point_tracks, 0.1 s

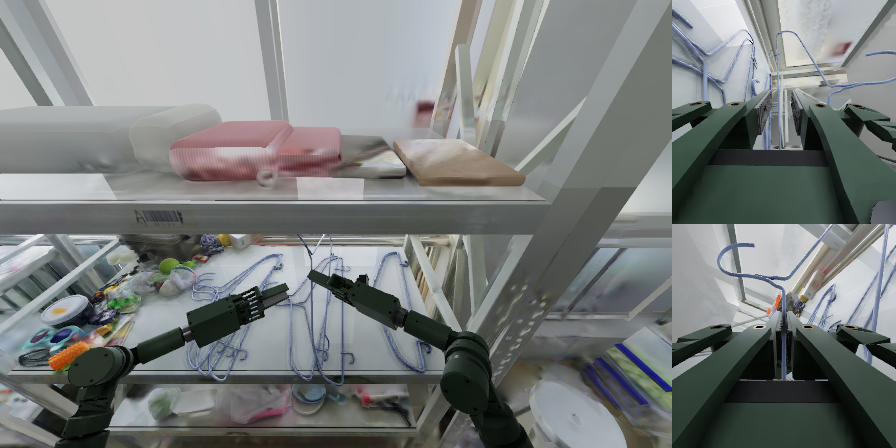R -51 131 569, -81 -24 54, 31 60 74, 4. L -148 188 625, 82 -26 51, 11 -80 -58, 26. Base. Camera 622, 0 -83 -55
0: (356.8, 296.3, 0.505)
1: (313.5, 274.6, 0.560)
2: (317.1, 278.7, 0.578)
10: (236.3, 312.4, 0.564)
11: (281.9, 287.2, 0.612)
12: (282.3, 297.7, 0.639)
base: (0.000, 0.000, 0.000)

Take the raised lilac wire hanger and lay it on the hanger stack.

0: (366.3, 292.2, 0.507)
1: (324.4, 278.0, 0.578)
2: (328.6, 280.8, 0.591)
10: (227.0, 304.6, 0.563)
11: (274.8, 284.2, 0.617)
12: (272.7, 293.2, 0.646)
